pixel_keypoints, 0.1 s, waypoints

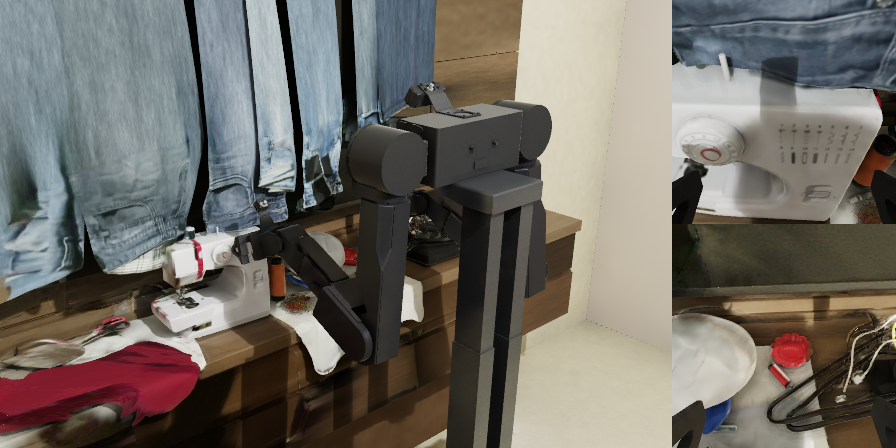R 154 -43 2110, -58 11 81, 78 -21 59, 99. L -204 51 1832, -58 9 81, 77 -24 59, 99. Camera 906, 0 -94 -34

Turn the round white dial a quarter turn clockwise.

L442528499430524494401540504
